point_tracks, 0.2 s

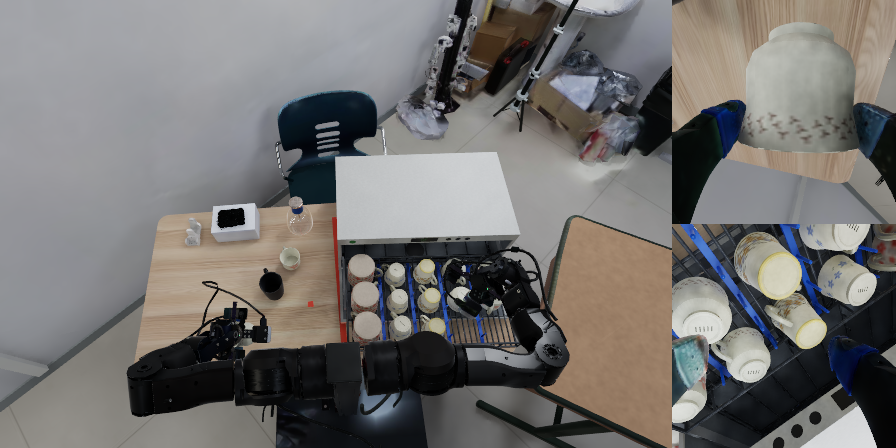R 327 175 1073, -33 31 89, -84 -53 -13, 75. L -270 308 1092, -4 27 96, -1 96 -27, 68. Camera 1263, -2 -49 -87
0: (484.5, 279.8, 0.966)
1: (468.8, 296.5, 1.079)
2: (441.1, 278.9, 1.066)
10: (230.1, 334.3, 0.976)
11: (238.3, 350.6, 1.080)
12: (240.6, 318.0, 1.104)

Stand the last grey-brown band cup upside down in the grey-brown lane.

0: (464.4, 281.0, 0.951)
1: (443.9, 293.3, 1.069)
2: (416.8, 281.9, 1.033)
10: (237.6, 326.0, 0.969)
11: (259.8, 331.1, 1.078)
12: (260.2, 313.7, 1.086)
